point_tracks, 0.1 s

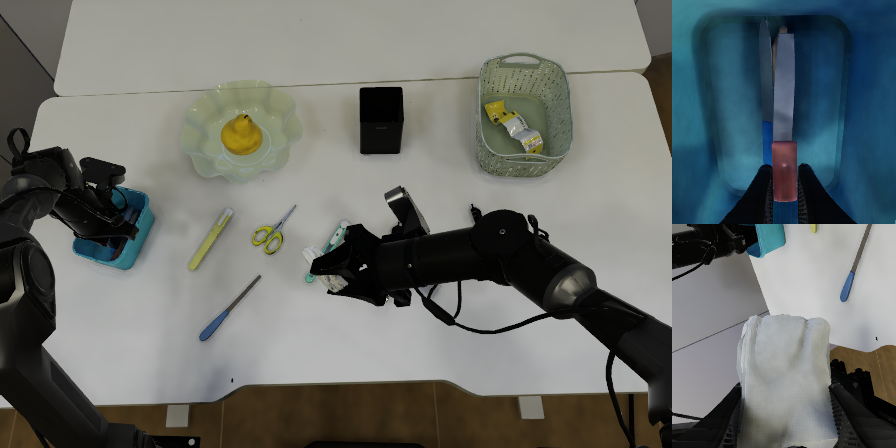R -7 64 695, -86 17 48, 47 62 62, 37. L -379 26 934, 3 44 90, 96 25 -15, 10. Camera 887, -5 -41 -91
0: (419.5, 261.4, 0.637)
1: (319.2, 261.7, 0.678)
2: (341.0, 287.4, 0.713)
10: (79.7, 205.6, 0.827)
11: (119.2, 241.6, 0.932)
12: (103.1, 237.0, 0.936)

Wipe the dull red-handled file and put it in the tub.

0: (419.6, 261.4, 0.637)
1: (326.6, 270.3, 0.689)
2: (334.3, 279.3, 0.702)
10: (84.4, 210.2, 0.839)
11: (119.6, 245.1, 0.945)
12: (109.2, 242.0, 0.948)
